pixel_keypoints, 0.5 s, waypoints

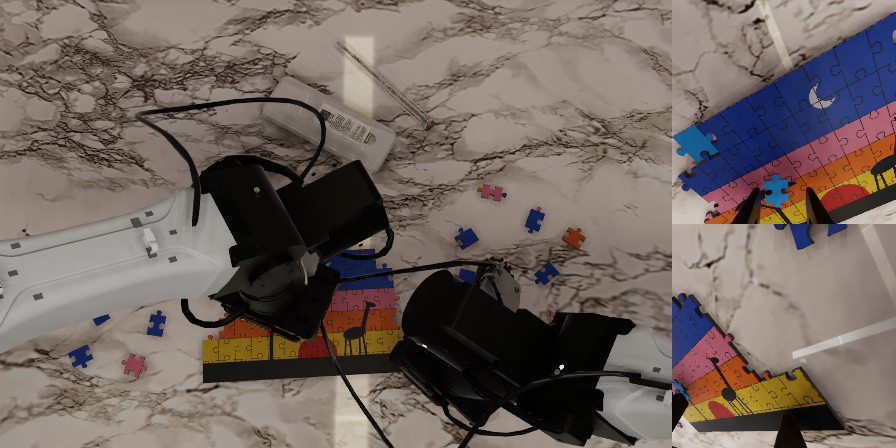R 67 126 848, -45 9 89, 69 66 28, 0. L -49 81 855, 6 34 94, 91 37 -19, 28. Camera 859, 2 -32 -95

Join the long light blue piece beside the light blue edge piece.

R651703508572684510587703509 L429576506463645506423618504
